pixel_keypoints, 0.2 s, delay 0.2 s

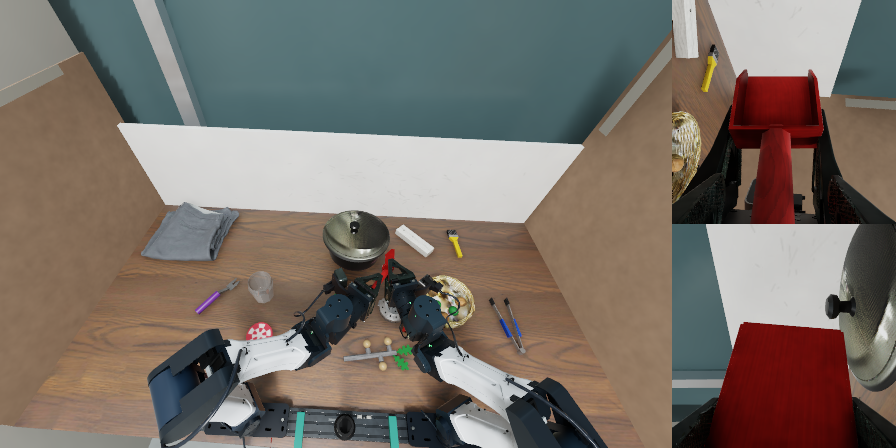R 152 123 761, -24 -71 66, -1 68 73, 55. L 108 155 721, 66 -49 57, 7 -72 -69, 46. Camera 882, 2 -67 -74

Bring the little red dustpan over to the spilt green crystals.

R572625500556556506552575494 L515628511546571506540595513
